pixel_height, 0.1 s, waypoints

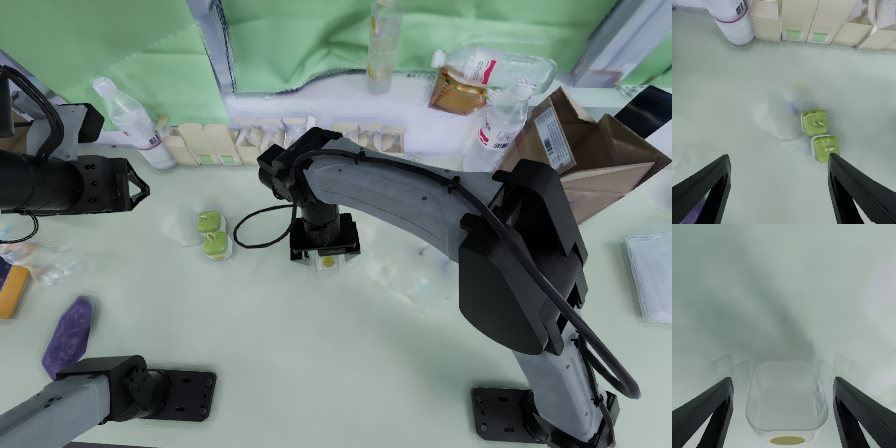R -27 520 189, 3 98 -17, 100 -1 10, 71. L -325 349 231, -2 87 49, 100 -1 5, 71. Camera 548, -2 89 45, 100 2 0

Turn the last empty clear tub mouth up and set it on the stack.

R328260023499500499501 L116191199500500500501
